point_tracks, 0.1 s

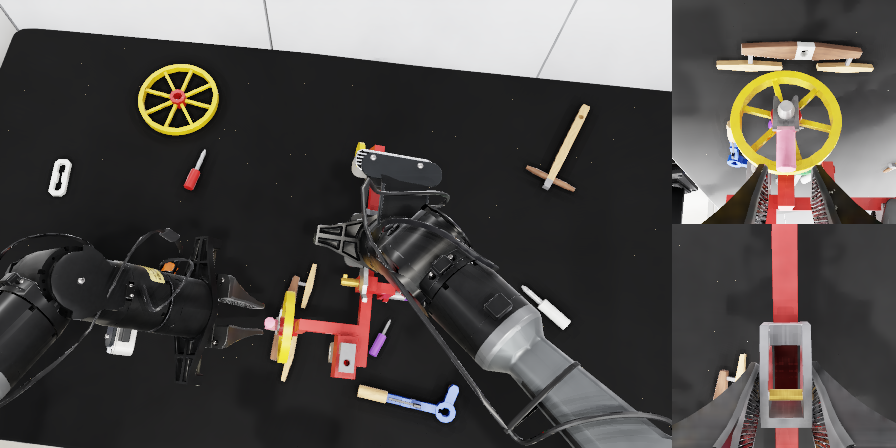R 42 16 707, -13 -4 99, 98 15 13, 23. L -95 102 676, 59 24 77, 9 -97 23, 21. Camera 800, 0 -36 -93
0: (396.7, 247.1, 0.588)
1: (354.4, 235.7, 0.704)
2: (391.4, 241.2, 0.710)
10: (157.3, 302.2, 0.584)
11: (250.1, 299.1, 0.681)
12: (245.4, 337.5, 0.671)

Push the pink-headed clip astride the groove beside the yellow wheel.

0: (396.8, 247.0, 0.588)
1: (364.4, 237.2, 0.705)
2: (381.7, 239.7, 0.708)
10: (157.1, 299.7, 0.584)
11: (249.5, 297.8, 0.681)
12: (244.5, 335.3, 0.672)
